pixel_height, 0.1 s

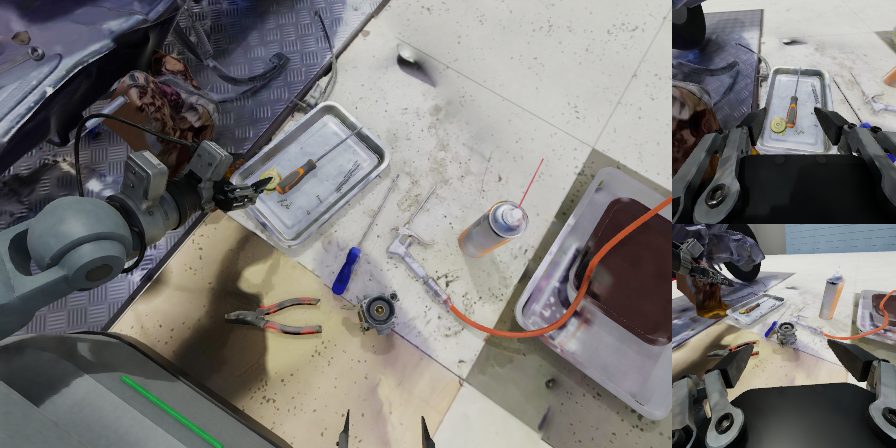R 74 572 -99, 7 42 90, 100 0 -8, 101. L -135 589 282, 49 63 61, 78 1 -63, 67. Camera 750, 1 96 29, 100 -1 0

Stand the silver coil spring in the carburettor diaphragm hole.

R385413179500500500500 L275170141498502502492
